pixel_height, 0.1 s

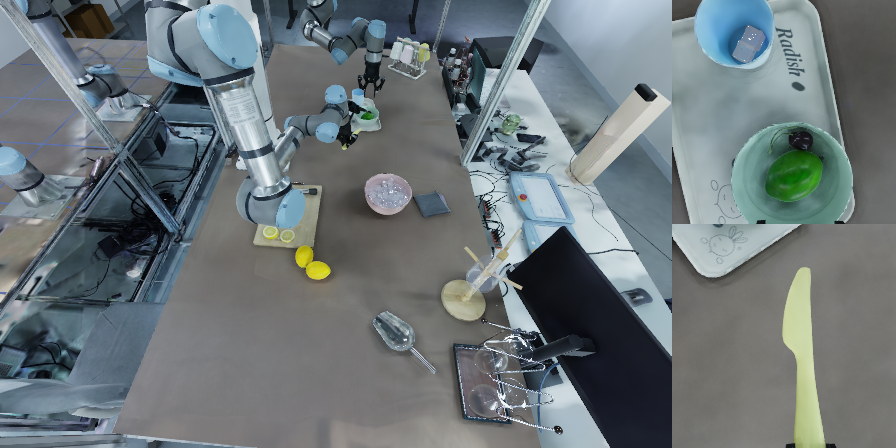R 49 870 1072, 15 94 29, 87 1 -49, 20. L 179 842 1429, -2 100 -5, 100 1 -9, 46. Camera 1008, 0 81 58, 100 -1 0

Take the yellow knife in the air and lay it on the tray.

R348141145501495499480 L369095167500500500499
